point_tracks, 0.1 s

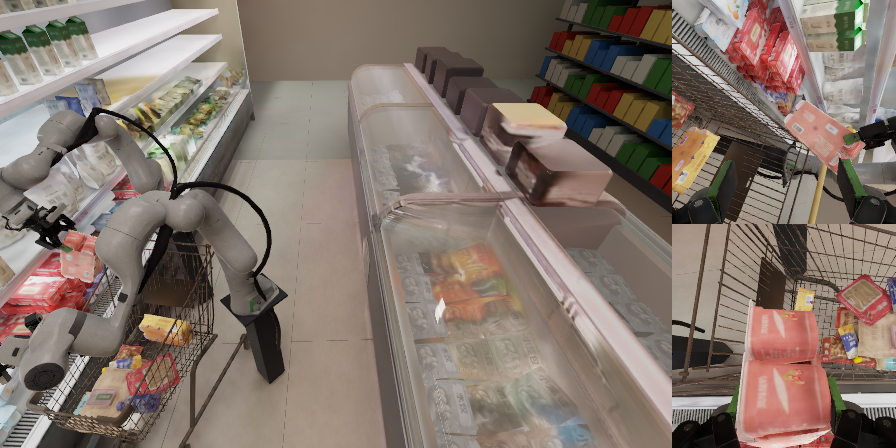R -1005 73 1267, 47 63 62, 1 69 -72, 68. L -876 321 995, -66 -6 75, -30 -90 -33, 88. Camera 1426, 0 -78 -62
0: (42.6, 223.3, 1.193)
1: (80.6, 234.9, 1.298)
2: (67.7, 251.7, 1.235)
10: (45.9, 343.6, 0.905)
11: (35.4, 316.1, 0.978)
12: (56.3, 344.2, 1.013)

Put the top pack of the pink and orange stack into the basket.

0: (52.0, 226.7, 1.148)
1: (88.7, 242.8, 1.241)
2: (74.5, 257.2, 1.183)
10: (45.9, 343.6, 0.905)
11: (35.4, 316.1, 0.978)
12: (56.3, 344.3, 1.013)
